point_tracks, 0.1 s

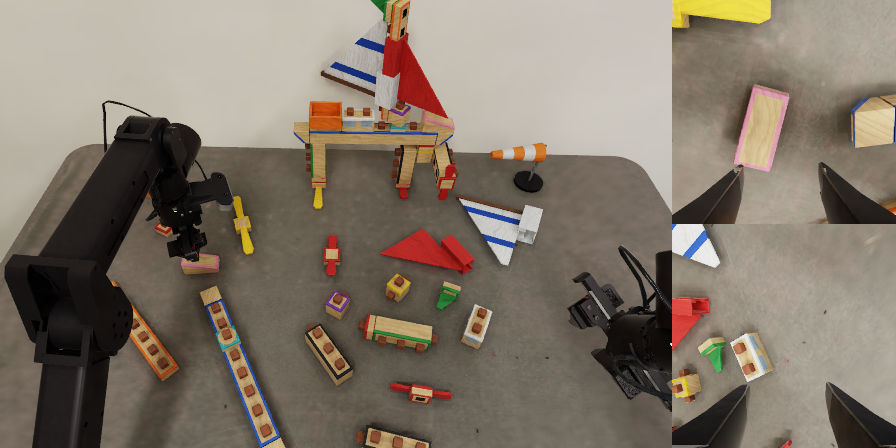R 328 148 581, -2 20 98, 51 85 -16, 44. L -256 41 787, -1 65 76, 36 71 -60, 45. Camera 716, 1 -65 -76
0: (653.7, 343.4, 0.463)
1: (572.6, 315.5, 0.586)
2: (602.1, 359.2, 0.576)
10: (172.5, 200.7, 0.696)
11: (194.2, 261.4, 0.767)
12: (188.0, 234.1, 0.807)

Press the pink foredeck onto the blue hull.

0: (653.7, 343.3, 0.463)
1: (572.4, 315.2, 0.586)
2: (602.3, 359.6, 0.576)
10: (170.9, 199.3, 0.700)
11: (190.8, 260.2, 0.771)
12: (188.4, 232.0, 0.812)
